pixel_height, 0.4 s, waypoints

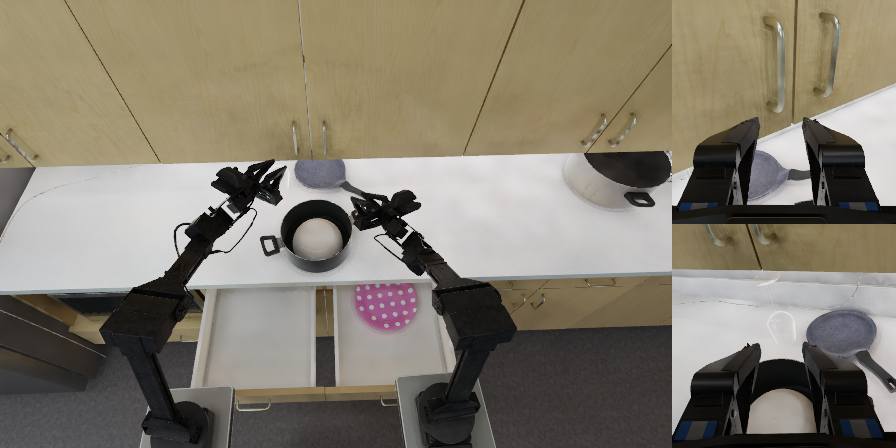R 57 845 629, -57 16 81, 82 22 53, 34. L -161 765 675, 55 1 83, 83 0 -55, 35. Camera 1179, -1 84 54, 100 1 0

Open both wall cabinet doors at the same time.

R348171401523493492501 L277166415500500500499
